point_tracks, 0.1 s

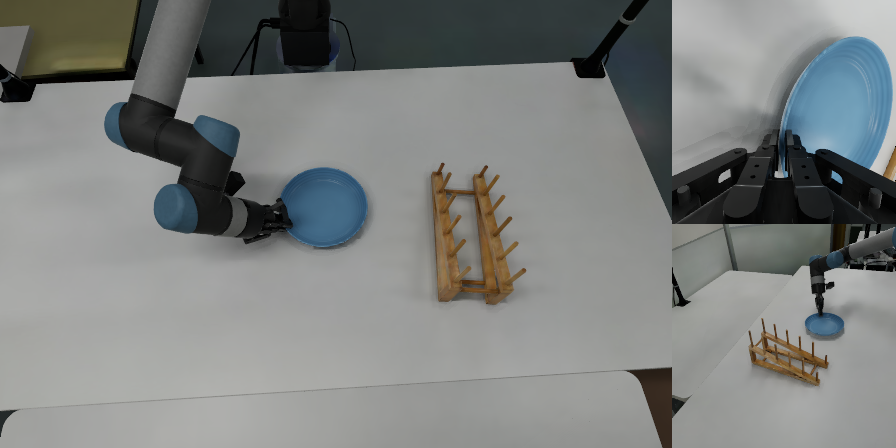R -114 2 923, 51 9 86, 71 -61 -36, 5. Camera 864, 1 -42 -91
0: (245.9, 219.0, 0.821)
1: (280.0, 228.2, 0.928)
2: (287.7, 221.2, 0.919)

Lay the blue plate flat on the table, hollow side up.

0: (246.6, 218.2, 0.819)
1: (278.9, 229.2, 0.929)
2: (290.2, 218.9, 0.916)
